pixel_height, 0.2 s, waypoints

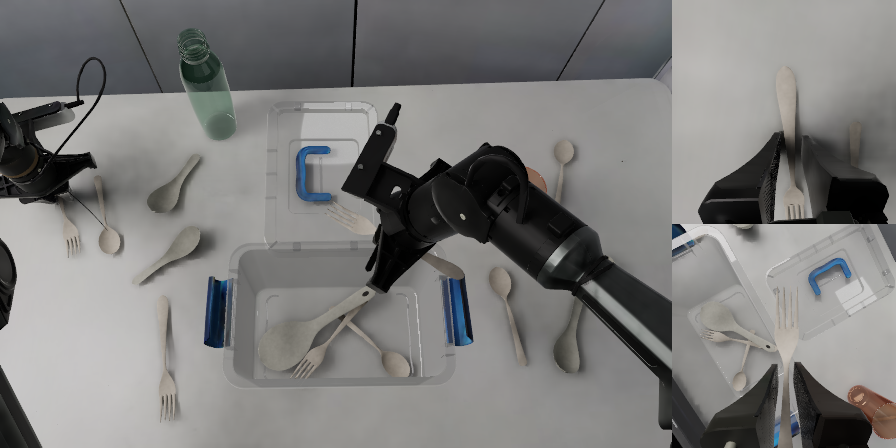R 62 634 263, -26 95 20, 48 -6 87, 14. L -447 820 412, -4 100 9, 92 0 38, 18. Camera 834, 0 92 40, 100 0 0

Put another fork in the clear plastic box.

R371253193501475499486 L061195010500501500482
